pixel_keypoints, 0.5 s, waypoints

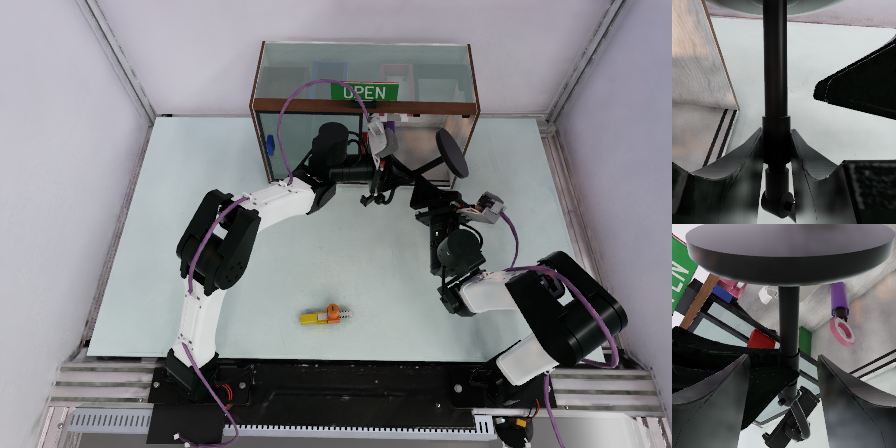R 189 -84 913, 6 -93 35, 64 30 71, 46. L 155 -105 949, 99 -6 13, 12 86 -50, 18. Camera 955, -2 -51 -86

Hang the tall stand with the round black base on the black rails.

R592505510583415507600436511 L516432499571433506569421496
